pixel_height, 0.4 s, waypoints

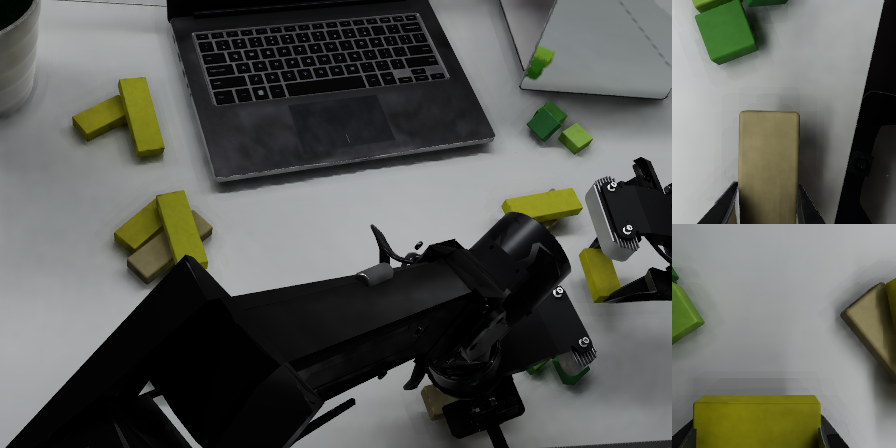R 404 668 425, -42 91 -6, -12 1 99, 55. L 248 668 289, 39 91 14, 32 0 -95, 28. Camera 708, 16 82 55, 98 -19 0

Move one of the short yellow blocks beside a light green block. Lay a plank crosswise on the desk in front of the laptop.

R600280021500500500489 L465394026499499500489
